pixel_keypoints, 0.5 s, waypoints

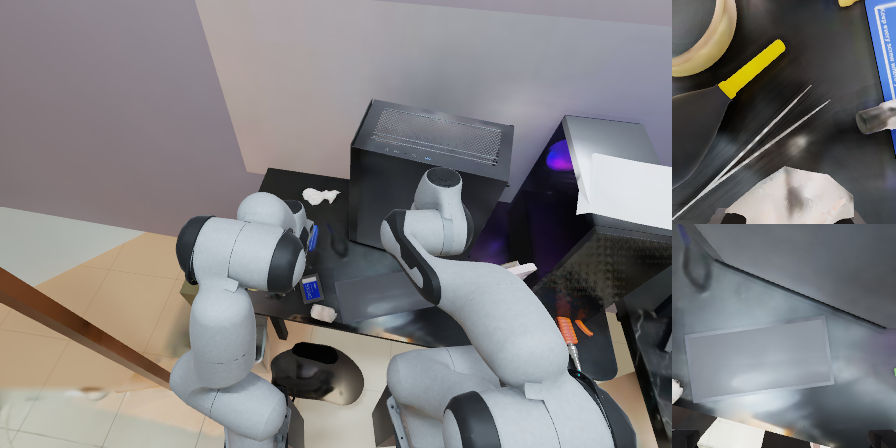R 216 61 985, -1 56 83, 100 -4 4, 78. L -131 125 1248, -1 61 79, 37 -73 58, 34. Camera 1159, -1 -56 -83

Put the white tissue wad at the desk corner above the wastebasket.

L438530465444553465439569469
